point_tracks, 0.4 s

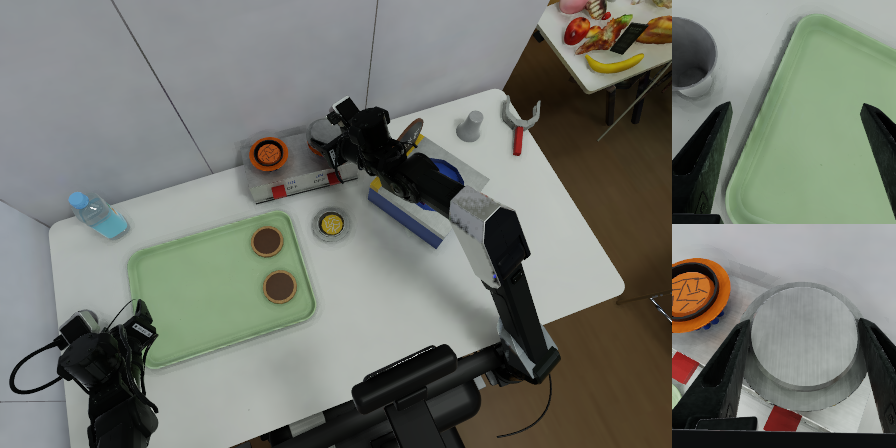R -14 -187 863, -60 -45 66, 76 -59 29, 65. L -396 183 767, -40 -42 82, 76 -65 4, 79. Camera 903, 0 -36 -93
0: (366.2, 154.4, 0.784)
1: (313.9, 146.0, 0.851)
2: (344.3, 124.9, 0.876)
10: (123.2, 366.8, 0.669)
11: (145.3, 304.4, 0.769)
12: (104.2, 339.2, 0.765)

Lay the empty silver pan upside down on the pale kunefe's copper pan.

0: (364.2, 154.2, 0.811)
1: (321.7, 142.5, 0.888)
2: (337.0, 131.0, 0.899)
10: (113.5, 388.2, 0.716)
11: (117.4, 325.9, 0.803)
12: (72.6, 363.1, 0.778)
